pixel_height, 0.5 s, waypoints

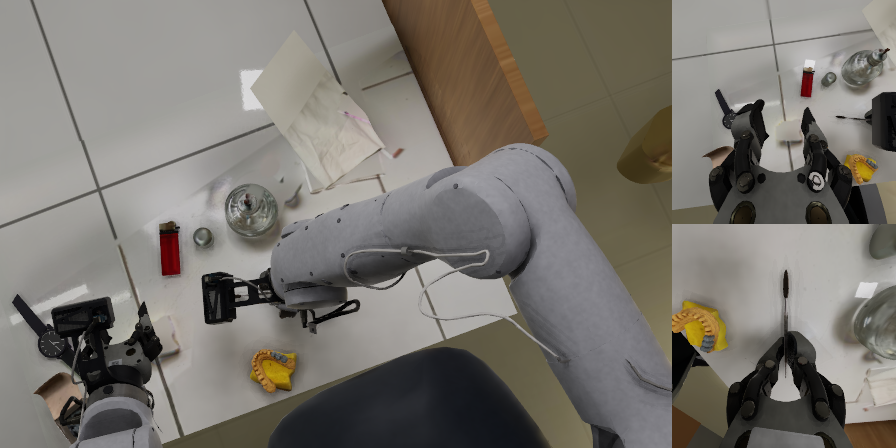R -88 1245 133, -25 97 -3, -11 1 99, 3. L -290 1143 88, -17 64 75, 97 -1 23, 48. Camera 1265, 0 98 19, 100 0 0

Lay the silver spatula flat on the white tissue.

R274285069501500501497 L084342178500500501501
